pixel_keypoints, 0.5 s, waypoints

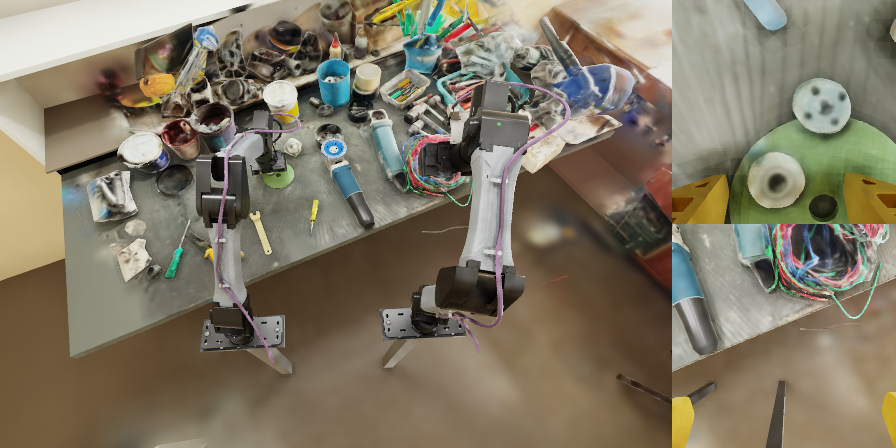R 249 -128 768, -2 4 100, 100 -4 2, 93. L -211 -179 1132, -2 15 99, 99 -13 4, 54. Camera 925, -2 -48 -88

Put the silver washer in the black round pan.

R634394500 L429401504441420503430422504
